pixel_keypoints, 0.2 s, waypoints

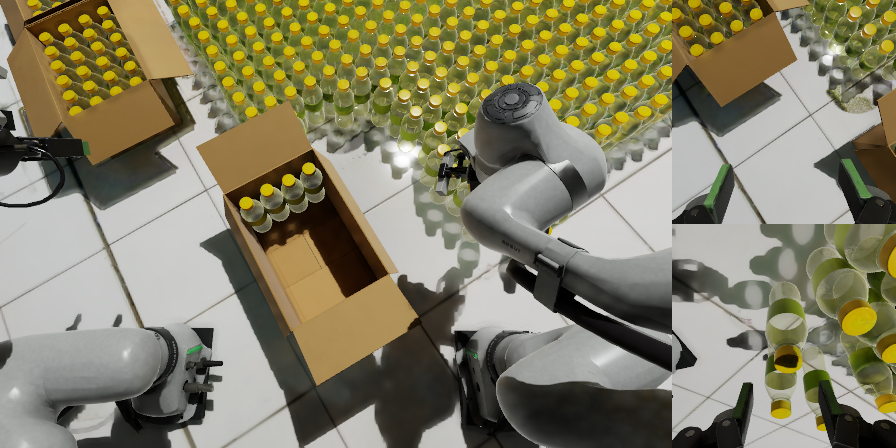R 340 -34 743, 35 35 87, 25 -93 27, 60. L -467 -127 607, 3 -21 98, 100 -1 -4, 91. Camera 929, -4 -28 -96

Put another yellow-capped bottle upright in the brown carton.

R669438503663504504667447506
